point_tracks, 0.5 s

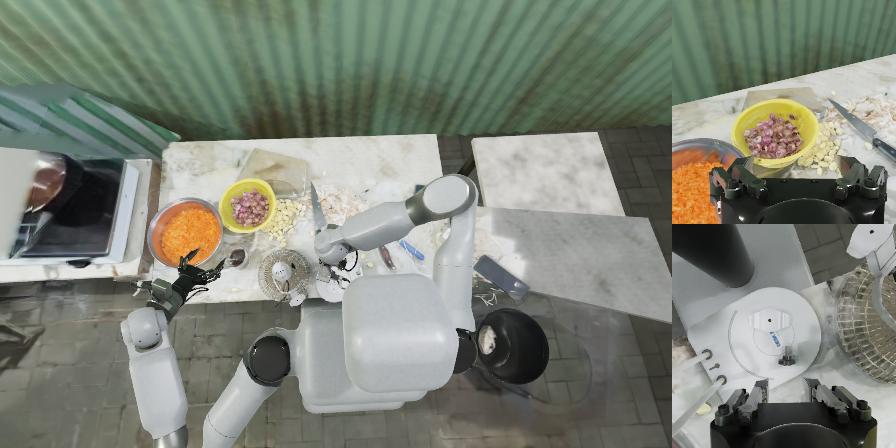R -8 157 1222, 2 32 95, -96 -27 11, 35. L -391 94 1062, 29 -56 78, 94 33 -11, 88. Camera 1308, -1 -31 -95
0: (332.8, 259.9, 1.108)
1: (341.0, 269.2, 1.219)
2: (326.5, 264.8, 1.225)
10: (188.6, 279.5, 0.969)
11: (227.9, 259.4, 1.056)
12: (197.4, 247.8, 1.068)

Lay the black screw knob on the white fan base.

0: (344.5, 238.3, 1.085)
1: (351.8, 249.7, 1.195)
2: (336.8, 245.3, 1.201)
